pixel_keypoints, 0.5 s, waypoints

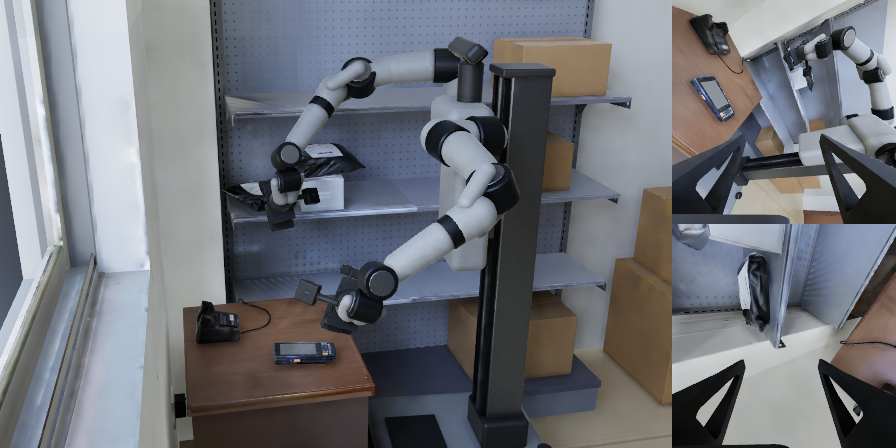R -175 -38 2003, -34 22 91, 25 96 -14, 88. L 11 140 1556, -17 -20 96, 34 -93 -14, 89. Camera 935, 0 -94 -34

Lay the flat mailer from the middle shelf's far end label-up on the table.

R431413552408410544436455555 L516627500514562500496638500
